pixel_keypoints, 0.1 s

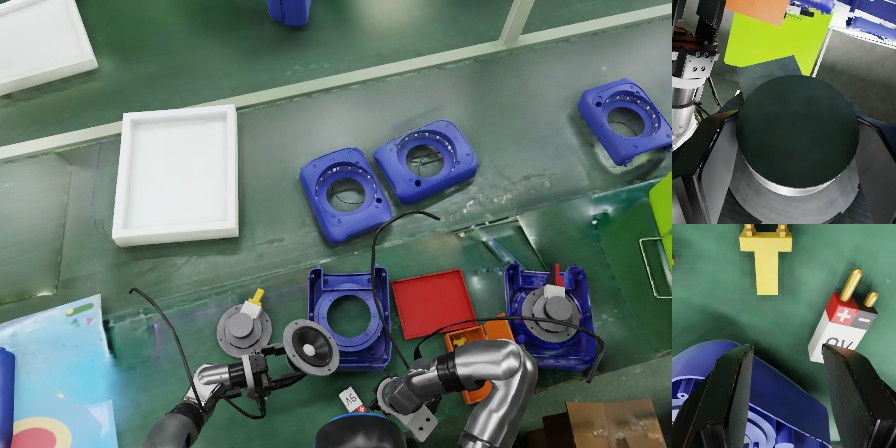R 93 335 1044, -12 31 94, -67 67 -30, 32. L -70 259 1018, 96 -18 23, -29 -72 63, 52. Camera 1167, 0 -42 -91

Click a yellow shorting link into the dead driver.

R565756511559743508544771510 L401726500462692488465714513
